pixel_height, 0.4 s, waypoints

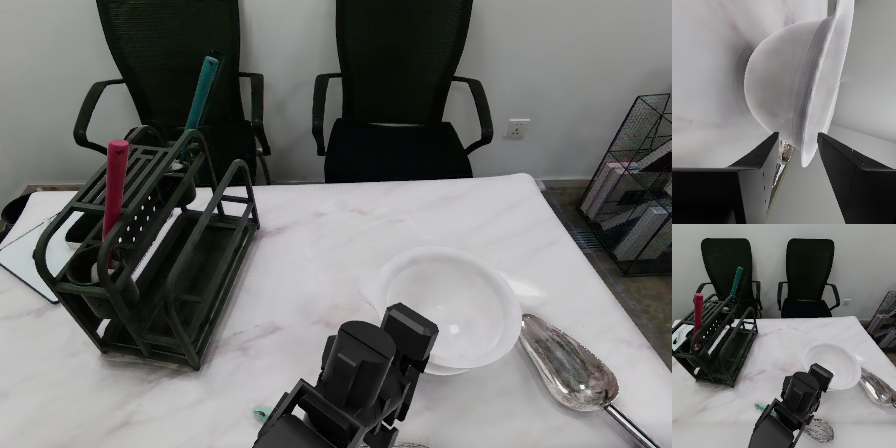R 117 513 263, 64 46 61, 24 -88 41, 35. Camera 642, 1 70 71, 100 -1 0

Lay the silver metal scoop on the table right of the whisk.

R421357128500500500465
